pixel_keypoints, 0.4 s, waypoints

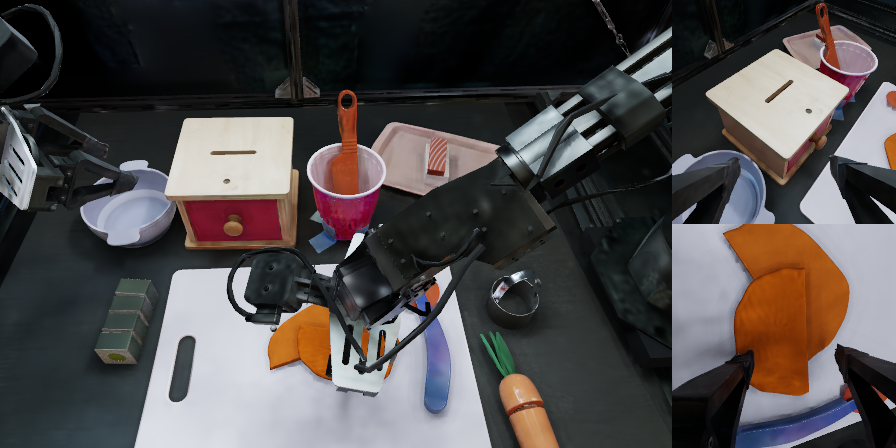R 20 125 553, -13 46 88, 16 -86 48, 63. L -237 -64 528, 64 -3 77, 66 54 -53, 63. Camera 537, 0 -65 -76

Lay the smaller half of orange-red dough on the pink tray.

R536624494509735492518619497 L147396500
